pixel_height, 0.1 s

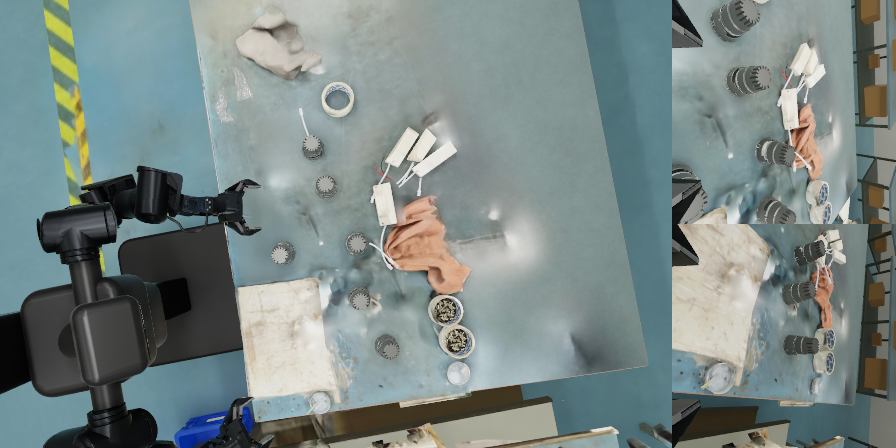R -190 1291 -455, 73 57 39, 47 1 -88, 107. L -199 1286 98, 83 56 2, 3 0 -100, 107. Camera 1464, 0 100 4, 100 0 0

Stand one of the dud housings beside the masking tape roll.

L266211176500503500500
